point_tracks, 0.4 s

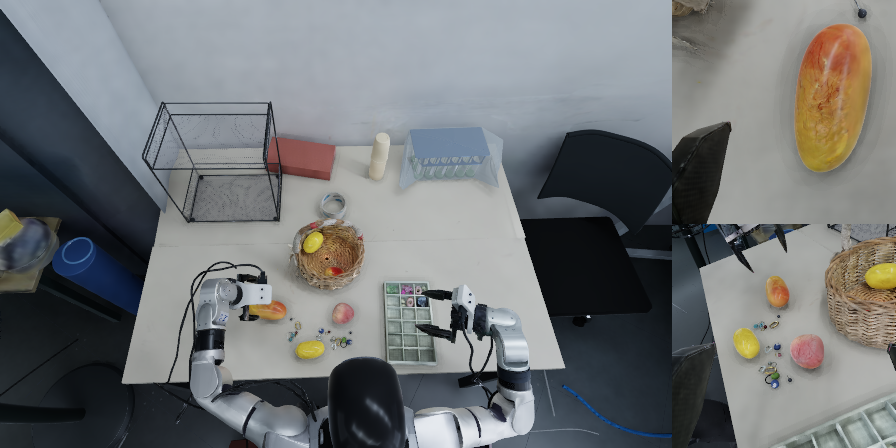R 198 197 827, -93 -10 34, 32 -67 67, 82. L -204 203 969, 37 28 89, -1 95 -30, 82. Camera 1056, 1 -48 -88
0: (479.0, 320.9, 0.786)
1: (419.0, 330.0, 0.794)
2: (426.2, 292.8, 0.861)
10: (231.3, 295.3, 0.863)
11: (258.1, 319.7, 0.954)
12: (260.8, 281.0, 0.985)

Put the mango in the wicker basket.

10: (238.8, 299.0, 0.893)
11: (264.5, 322.2, 0.984)
12: (266.8, 284.5, 1.014)
